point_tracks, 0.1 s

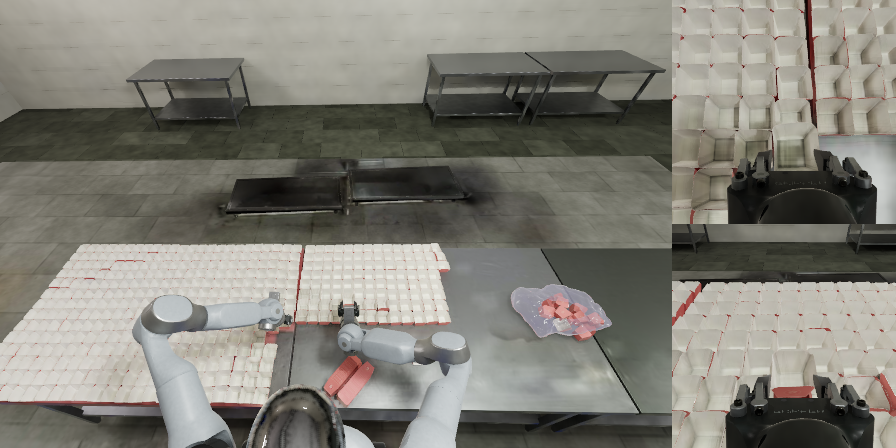R 58 362 1350, 3 -19 98, 100 -1 -3, 51. L -232 435 1290, 2 41 91, 100 0 -3, 51. Camera 1322, -2 -70 -72
0: (348.7, 314.6, 1.232)
1: (340.8, 301.8, 1.351)
2: (356.0, 301.8, 1.349)
10: (278.3, 318.8, 1.180)
11: (291.8, 321.9, 1.289)
12: (275.8, 321.7, 1.291)

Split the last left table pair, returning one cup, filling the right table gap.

0: (348.8, 314.6, 1.237)
1: (341.2, 301.8, 1.356)
2: (355.8, 301.9, 1.353)
10: (278.4, 319.3, 1.183)
11: (291.6, 322.4, 1.291)
12: (276.3, 322.2, 1.293)
